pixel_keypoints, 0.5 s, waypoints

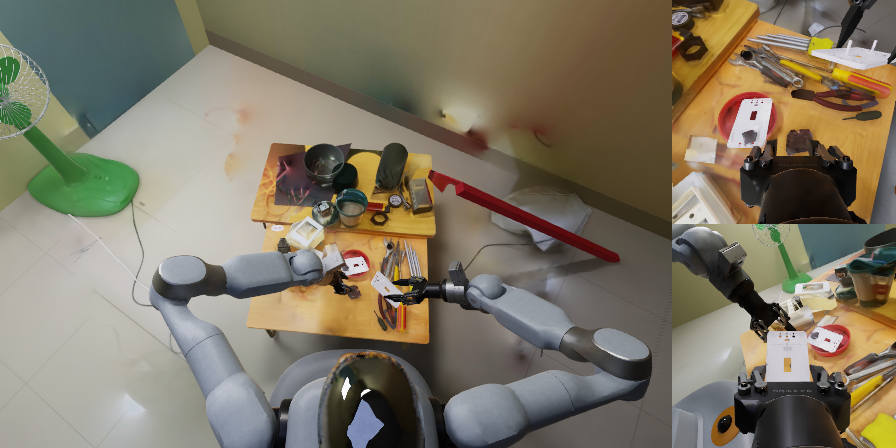R 173 211 1270, -85 8 53, 42 -51 75, 66. L 45 207 1363, 44 29 85, 35 81 -46, 45. Camera 1352, -1 -48 -88

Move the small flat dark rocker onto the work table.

R590599500551605512556592488 L494558490511574500501557494
